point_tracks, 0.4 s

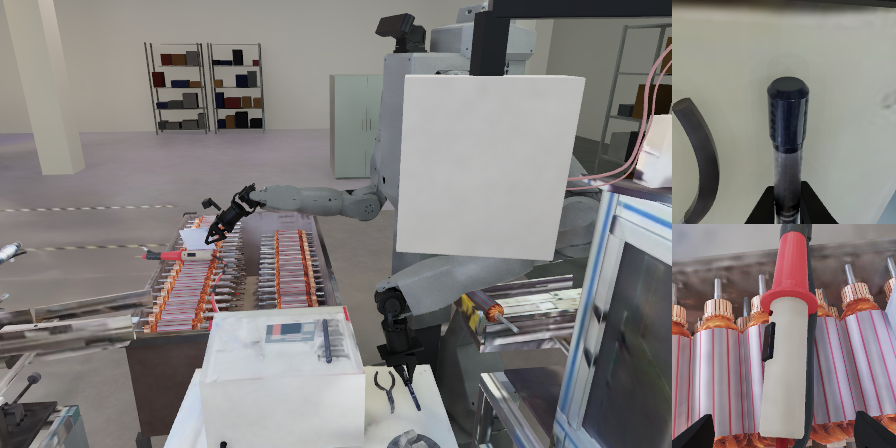R -438 47 1570, -72 66 21, -2 -33 94, 67. L 173 378 1091, 23 95 19, 97 -25 5, 12. Camera 747, 0 -94 -34
0: (233.6, 214.7, 1.545)
1: (207.3, 242.1, 1.529)
2: (213.3, 233.2, 1.611)
10: (396.9, 335.0, 1.069)
11: (413.5, 378.3, 1.092)
12: (401.0, 381.7, 1.091)

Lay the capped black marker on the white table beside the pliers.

0: (233.6, 214.7, 1.545)
1: (207.3, 242.2, 1.529)
2: (213.3, 233.2, 1.612)
10: (397.0, 335.0, 1.069)
11: (416.0, 377.6, 1.092)
12: (398.5, 382.4, 1.090)
